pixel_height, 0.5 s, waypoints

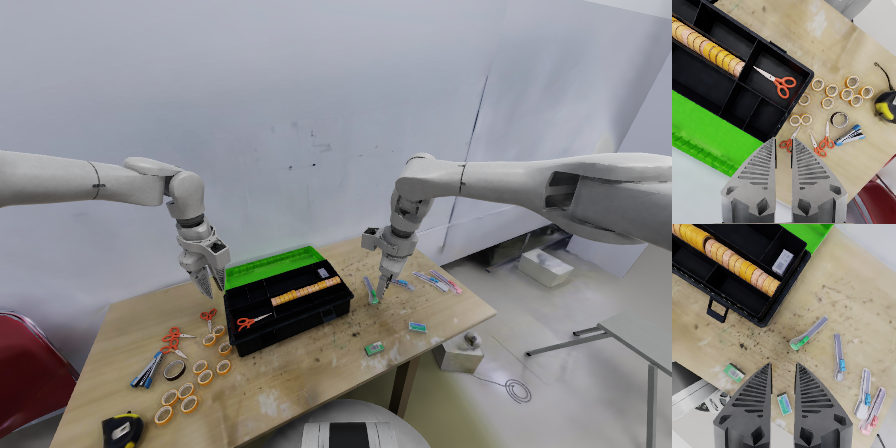R 141 558 555, -8 99 15, 52 -8 85, 41. L -355 524 522, -5 100 6, -52 2 -85, 28. Base. Camera 672, 0 50 86, 100 1 0

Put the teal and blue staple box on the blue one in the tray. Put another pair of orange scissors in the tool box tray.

R413311068490472490502 L202294114502548503504 B500500500
